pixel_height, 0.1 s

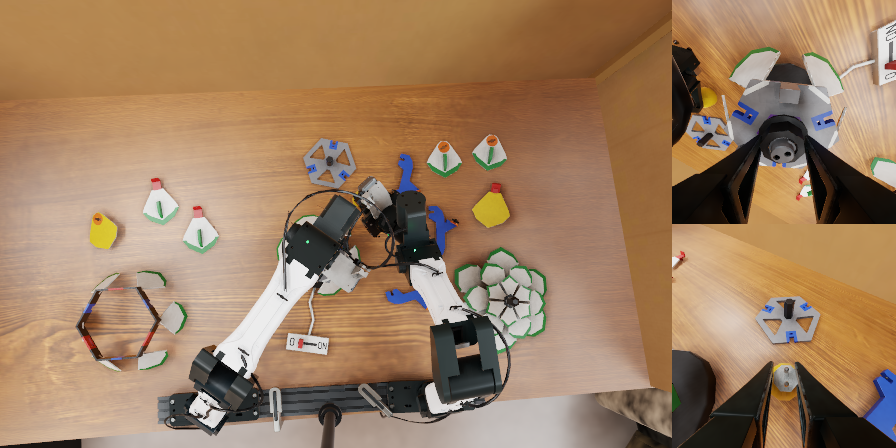R 72 1052 197, -55 58 60, 73 0 68, 21. L -28 969 58, 0 100 2, -55 1 -83, 44. Camera 1115, 1 99 12, 100 -1 0

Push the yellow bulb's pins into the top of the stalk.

R363197064500500500479 L318254146500500500498
